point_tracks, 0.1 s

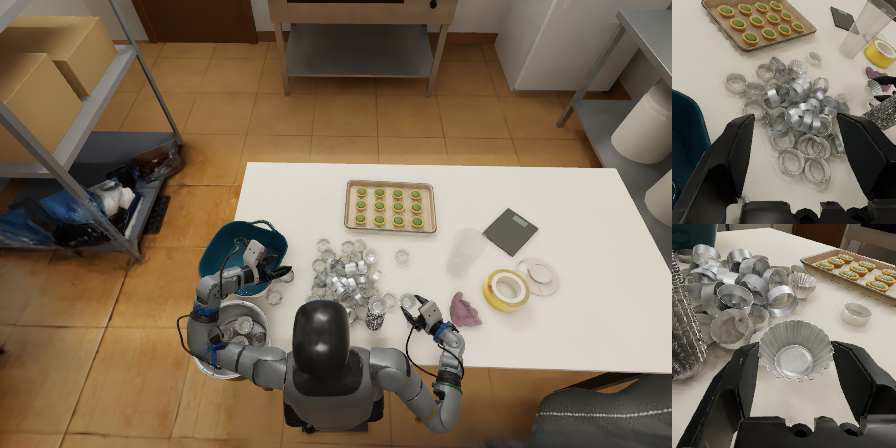R 223 239 1098, -57 -51 64, 78 -58 23, 51. L -150 109 1015, 74 -21 64, 67 39 -64, 58. Camera 1123, -1 -56 -83
0: (439.9, 331.0, 1.021)
1: (401.3, 310.7, 1.090)
2: (418.5, 295.8, 1.107)
10: (243.4, 276.2, 0.939)
11: (290.4, 269.6, 0.990)
12: (274.3, 256.9, 1.040)

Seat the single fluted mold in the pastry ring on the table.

0: (442.9, 337.5, 1.015)
1: (405.8, 315.0, 1.088)
2: (420.8, 303.2, 1.103)
10: (229.4, 284.5, 0.923)
11: (277.1, 275.5, 0.980)
12: (259.7, 262.0, 1.027)
